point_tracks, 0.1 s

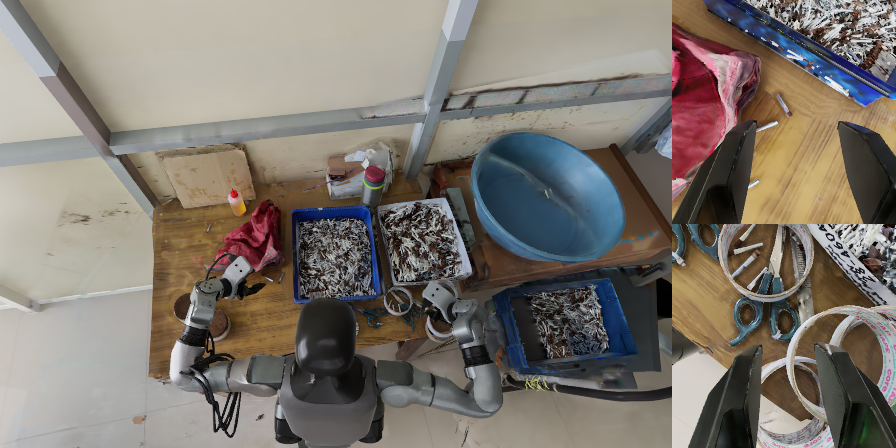R 263 232 1091, -36 12 93, 65 -68 33, 27. L -219 152 1097, 61 -10 79, 62 68 -39, 47. Camera 1166, 2 -48 -88
0: (459.0, 311.9, 0.980)
1: (426.1, 314.5, 1.083)
2: (435.9, 301.6, 1.099)
10: (221.3, 288.6, 1.002)
11: (264.0, 287.5, 1.084)
12: (250.9, 269.9, 1.110)

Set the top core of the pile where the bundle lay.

0: (459.1, 311.0, 0.981)
1: (426.8, 313.4, 1.085)
2: (436.3, 300.7, 1.100)
10: (206.1, 291.8, 0.991)
11: (249.7, 285.9, 1.076)
12: (234.6, 269.5, 1.099)
